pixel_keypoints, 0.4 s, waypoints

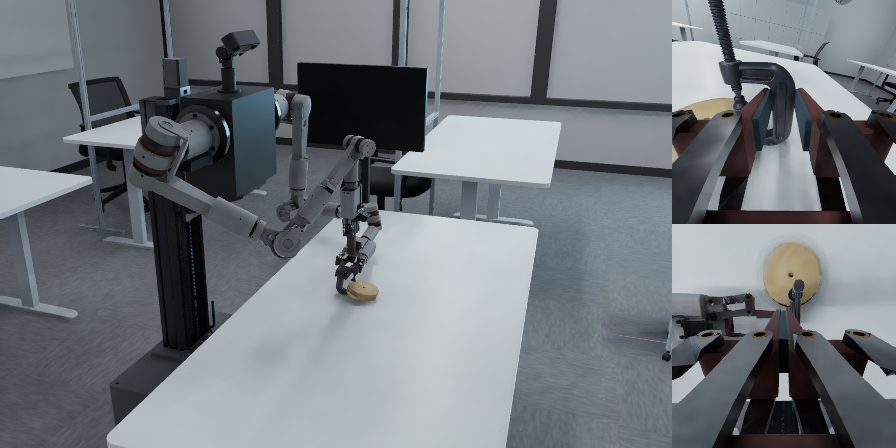R 45 74 1907, 1 94 33, -34 32 -89, 0. L 20 147 1935, -36 43 -83, -92 -29 25, 21. Camera 865, 0 -94 -34

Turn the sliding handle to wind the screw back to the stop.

R513482494513537494511541494 L520545500503572499510574501
